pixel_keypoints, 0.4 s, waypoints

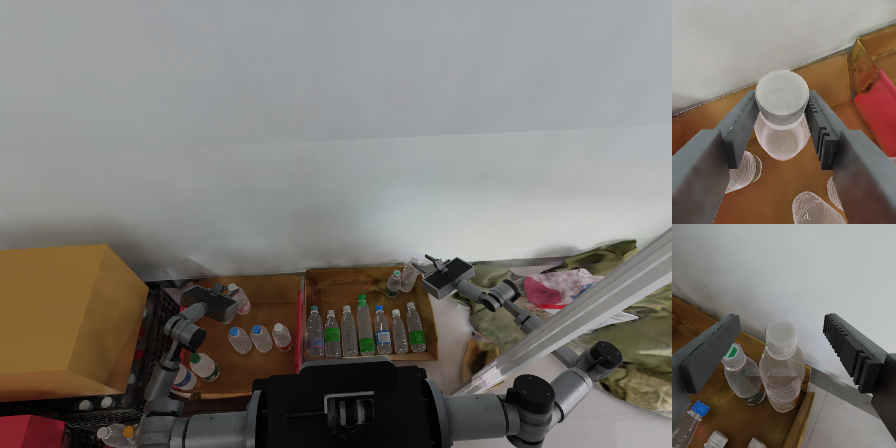R 309 134 1373, -48 -33 81, 83 -45 31, 54. L -360 226 1313, 25 -15 95, 93 30 -20, 29. Camera 1486, 0 -56 -83

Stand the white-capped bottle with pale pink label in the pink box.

R608577500576564499594547501 L379628542401612541396609536
